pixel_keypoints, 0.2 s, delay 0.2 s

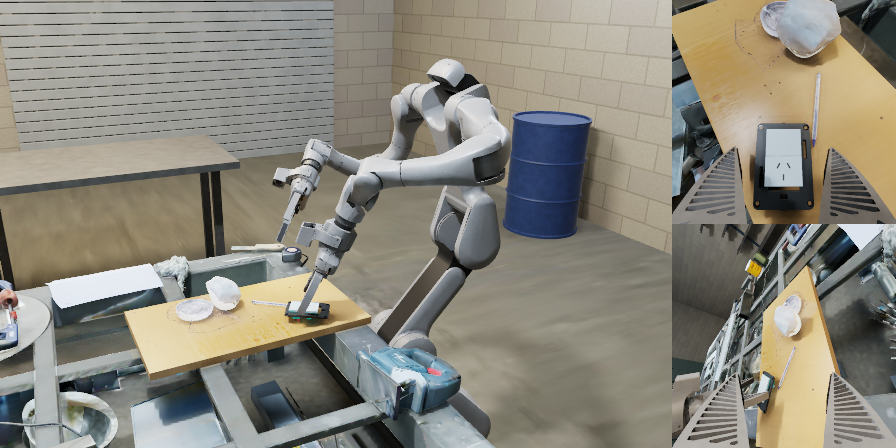R -159 13 1900, -29 75 -59, -25 54 81, 113. L -84 203 1686, -42 84 34, 8 -34 94, 112. Camera 823, 0 -94 -34

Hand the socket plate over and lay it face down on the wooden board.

R461463500452489502444522498 L484571506468610504462641509
